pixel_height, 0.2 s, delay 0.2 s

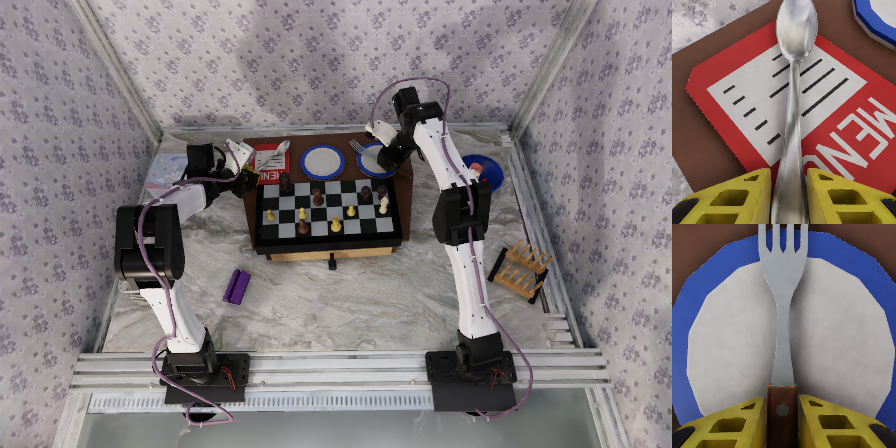R 130 864 699, -29 93 22, 60 0 80, 14. L -238 864 664, 50 57 65, 79 0 -61, 16. Camera 974, -1 86 50, 100 1 0

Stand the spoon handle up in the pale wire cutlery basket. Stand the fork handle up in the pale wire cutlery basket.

R392152165505502504486 L245168149498500501484
